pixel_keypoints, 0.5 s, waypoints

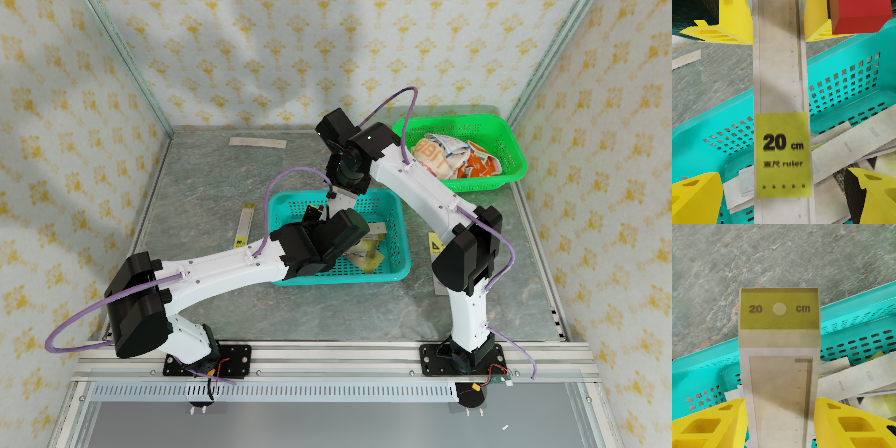R 16 -102 812, -14 12 98, 93 37 9, 34. L -14 -15 775, 8 -42 90, 92 37 10, 60. Camera 855, 0 -50 -87

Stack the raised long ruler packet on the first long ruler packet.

R516418500497433500516443499 L489526528508500525480482525
